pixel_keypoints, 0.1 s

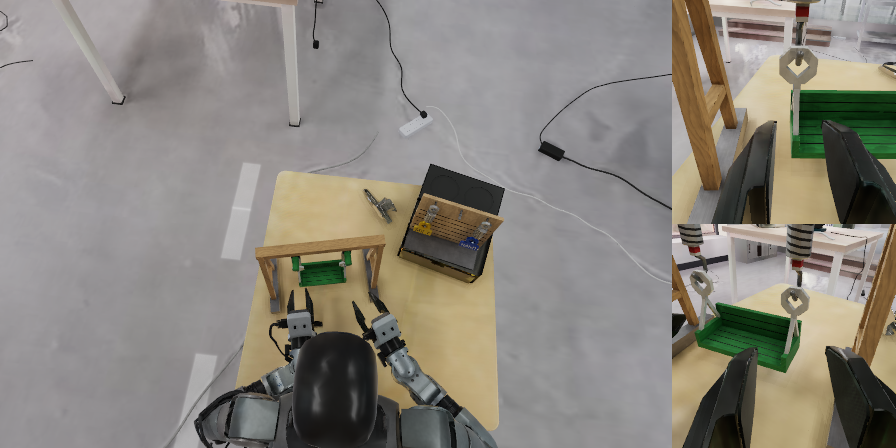R 63 175 971, -48 -77 42, 88 -44 20, 37. L -85 164 1002, -8 -87 49, 100 -7 4, 26. Camera 1073, 2 -42 -91

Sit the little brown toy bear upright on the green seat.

R557685501519625501537609500 L465680486474601488452603488
